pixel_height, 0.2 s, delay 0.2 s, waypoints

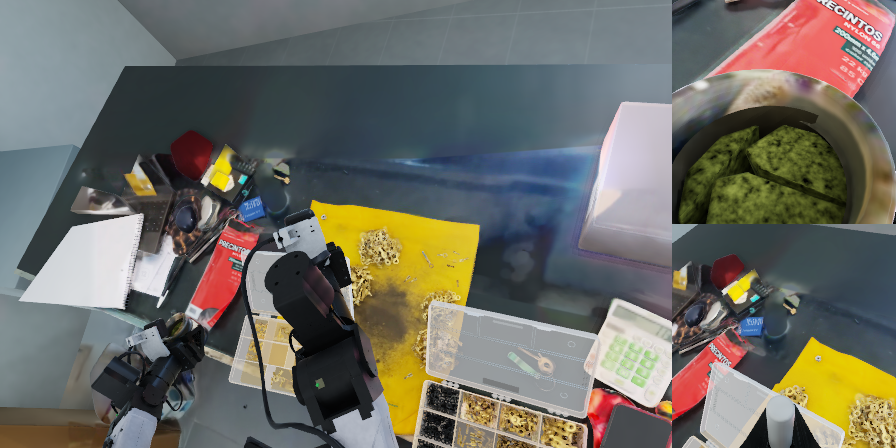R -257 529 200, -46 46 76, 89 30 36, 5. L -663 770 107, -10 65 76, 97 -11 23, 71. Camera 875, -33 87 38, 94 35 0

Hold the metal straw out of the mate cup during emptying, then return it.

R302247346500500500495 L172330129507492510459
